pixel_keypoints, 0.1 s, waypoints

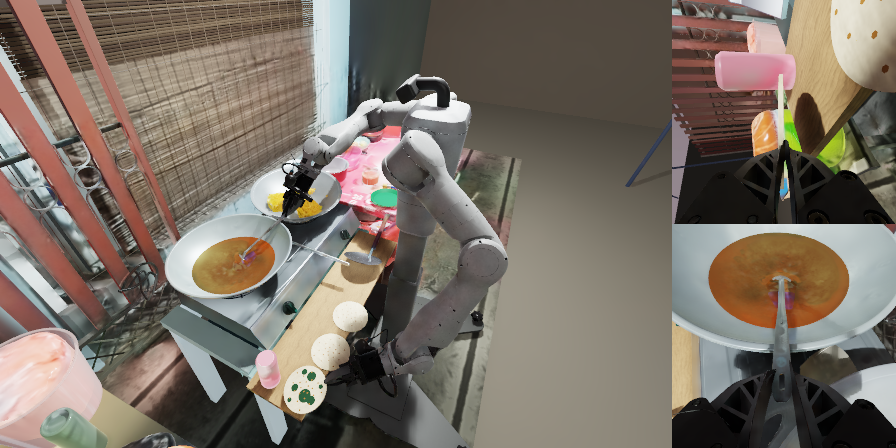R -186 -34 1113, -48 87 9, -71 -45 55, 16. L -31 425 822, -95 32 -2, 24 72 65, 3. Camera 1103, 0 -78 -62

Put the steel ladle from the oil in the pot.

R465439495450484498447481491 L530712501489736498488732504
